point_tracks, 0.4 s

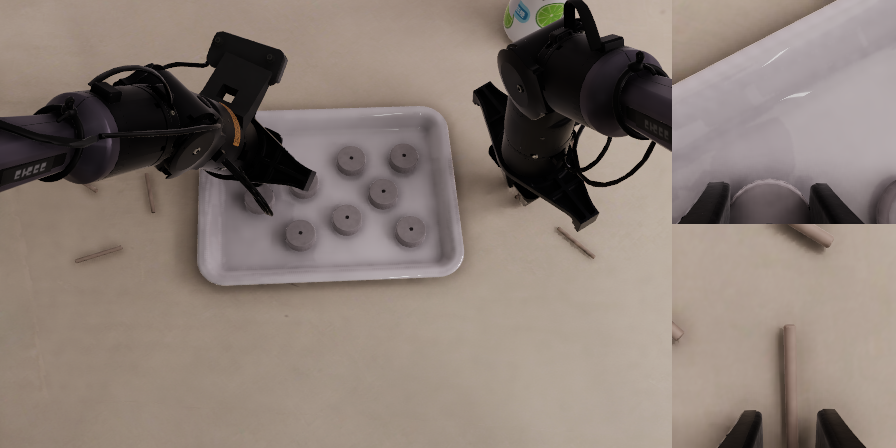R 191 -40 769, 13 37 92, 50 78 -38, 17. L -83 -73 769, 19 2 98, 89 43 -18, 29. Camera 696, 3 -42 -91
0: (540.1, 126.9, 0.658)
1: (514.9, 170.8, 0.776)
2: (537.0, 198.8, 0.762)
10: (212.7, 136.4, 0.651)
11: (275.1, 161.9, 0.764)
12: (232.9, 142.0, 0.773)

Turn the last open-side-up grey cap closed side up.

0: (536.1, 134.8, 0.669)
1: (512.1, 177.2, 0.787)
2: (533.8, 204.3, 0.773)
10: (212.8, 140.6, 0.660)
11: (268.9, 164.5, 0.774)
12: (236.1, 149.1, 0.781)
